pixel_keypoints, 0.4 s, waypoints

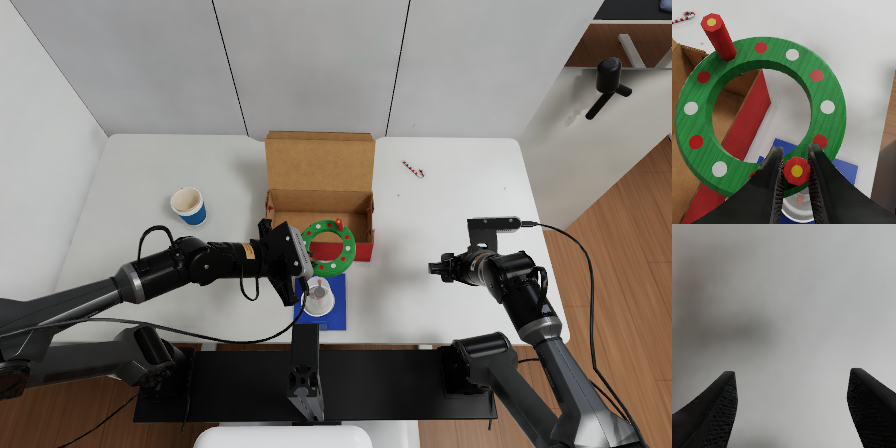R 254 84 824, -2 5 100, 100 0 2, 61. L -52 68 756, 69 7 72, 35 84 -42, 13. Camera 933, 1 -48 -88

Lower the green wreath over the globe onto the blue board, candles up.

R647567500607562500643562500 L421596581467612582464598575
